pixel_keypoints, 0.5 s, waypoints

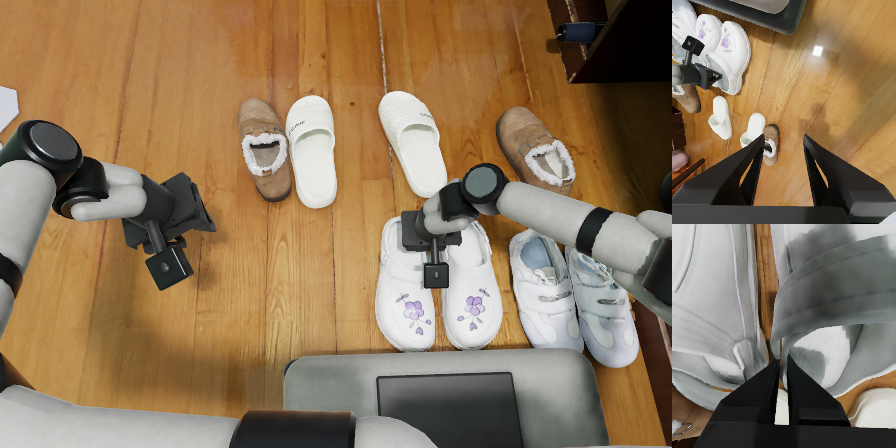R 169 39 979, 3 37 93, -100 2 2, 8. L -201 13 734, 32 35 88, -88 46 14, 48. Camera 977, 1 -39 -92

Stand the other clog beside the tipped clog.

R597498504592534503582535503 L306464500340530500382496500
